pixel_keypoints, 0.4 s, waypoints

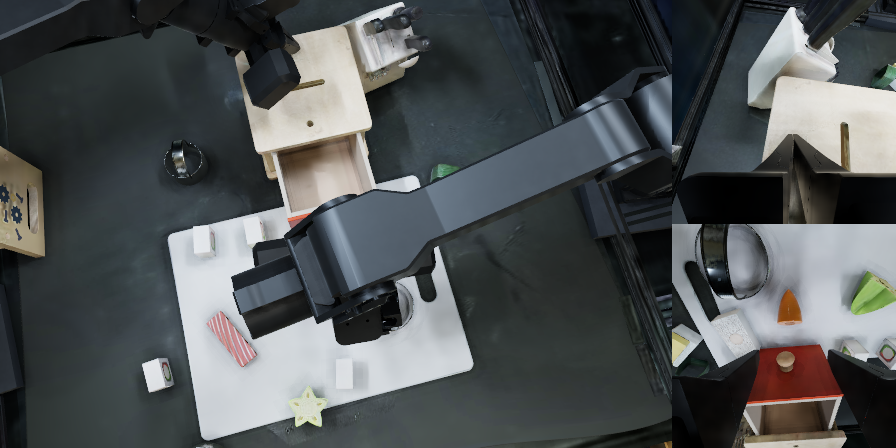R 4 35 617, -6 1 100, -98 16 -6, 63. L -57 -225 653, 58 0 81, 36 90 -26, 0. Camera 704, 0 -24 -97

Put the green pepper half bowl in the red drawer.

R502588497529583499457589494 L387194511459253511453234511
